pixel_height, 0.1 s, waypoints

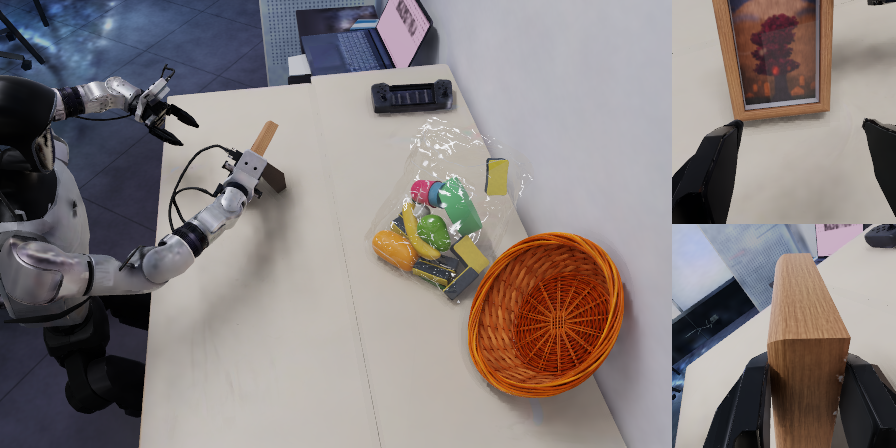R -181 835 959, 20 8 98, 85 48 -21, 28. L -339 835 1050, 86 38 -34, -36 -1 -93, 63. Camera 979, 0 73 68, 100 1 0

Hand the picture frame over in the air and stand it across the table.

R250157147500497497472 L187132144500501500501
